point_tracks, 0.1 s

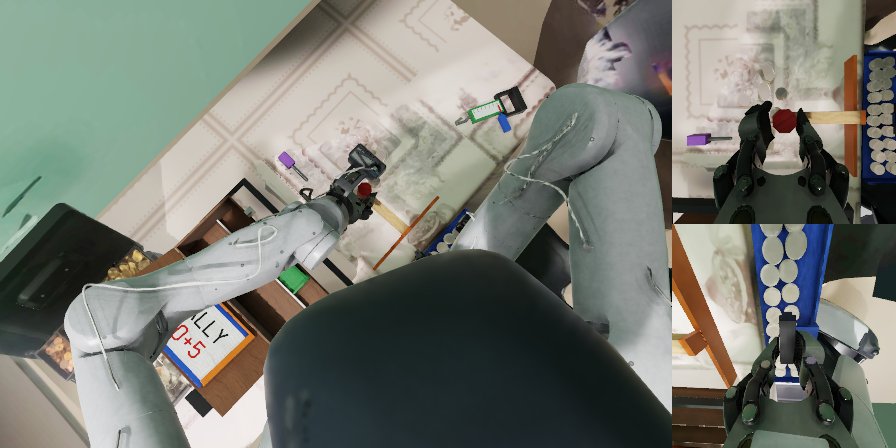R 223 97 1002, 12 -1 99, 74 66 -8, 19. L 61 -71 982, 45 -37 81, 74 66 -12, 30. Camera 1054, 0 -16 -99
0: (446.3, 276.1, 0.883)
1: (433.1, 263.0, 1.004)
2: (447.1, 275.3, 1.000)
10: (339.2, 209.8, 0.884)
11: (373.9, 197.9, 0.979)
12: (355.9, 182.4, 0.985)

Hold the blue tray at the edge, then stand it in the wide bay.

0: (446.4, 276.0, 0.883)
1: (436.6, 266.0, 1.003)
2: (443.7, 272.3, 1.001)
10: (337.7, 208.0, 0.883)
11: (366.8, 191.2, 0.979)
12: (359.6, 185.1, 0.981)
